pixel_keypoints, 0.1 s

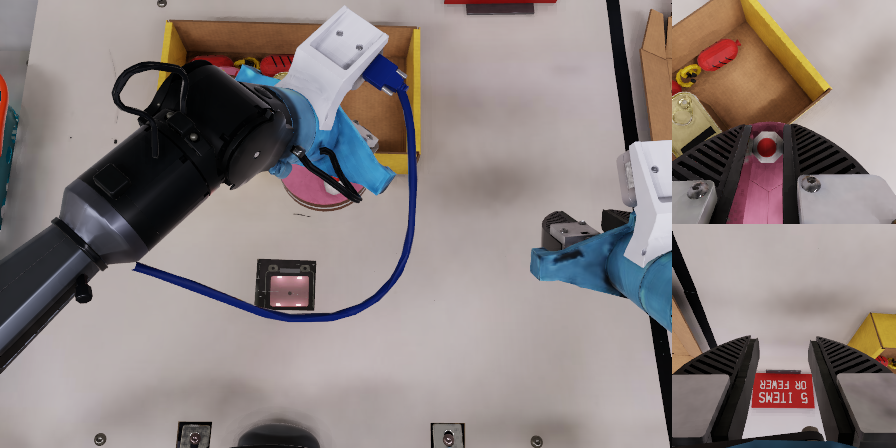R 241 0 565, -3 -30 95, -100 6 -1, 38. L 10 -96 594, 35 -14 92, 76 62 -19, 19. Camera 834, -1 -27 -96

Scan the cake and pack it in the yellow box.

R818570500781498500718503500 L493284541530291541513281533
